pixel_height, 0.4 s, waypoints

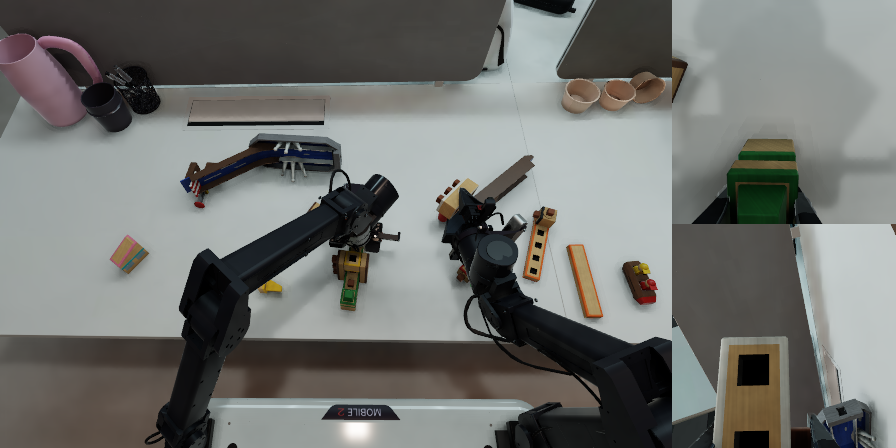R 208 705 409, -10 18 98, -22 96 -20, 43. L 11 809 378, 4 96 28, 99 1 -16, 31. Camera 865, -4 89 46, 100 4 0

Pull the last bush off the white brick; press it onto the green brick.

R458201160500500500457 L356243045497500502469
